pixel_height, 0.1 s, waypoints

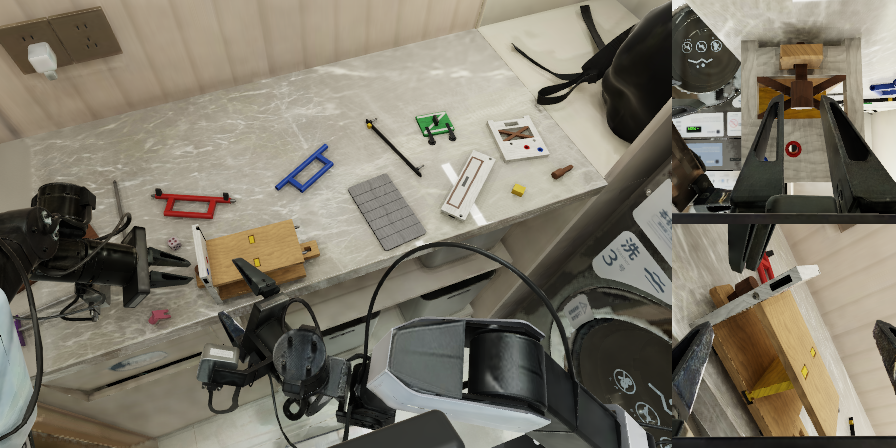R -145 581 238, -67 10 74, 32 -85 41, 100. L -236 615 287, 69 69 21, -27 -2 96, 24. Camera 675, 0 85 52, 100 0 0

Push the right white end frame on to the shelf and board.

R261287095491508503501 L175271073509505502503
